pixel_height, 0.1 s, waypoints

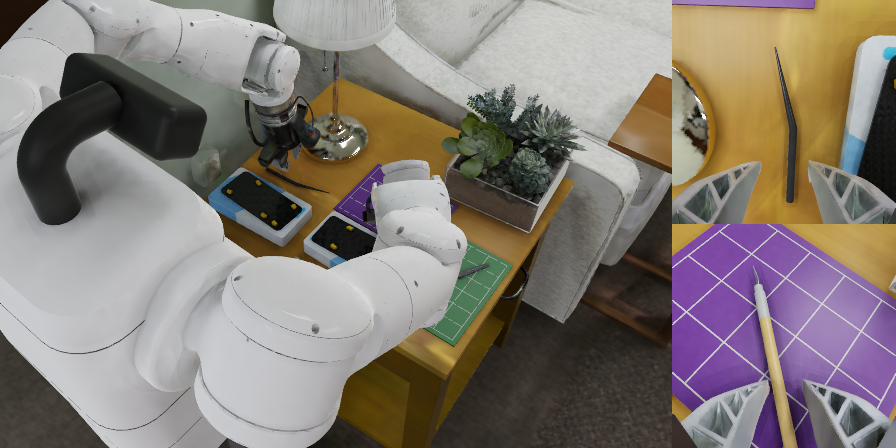R 132 1072 890, 6 85 52, 100 -8 1, 29. L -90 1014 1011, 10 98 18, -50 21 -84, 31. Camera 1089, 0 77 64, 100 0 0

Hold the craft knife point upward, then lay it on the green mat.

R400226014500500500501 L289160075500500500499
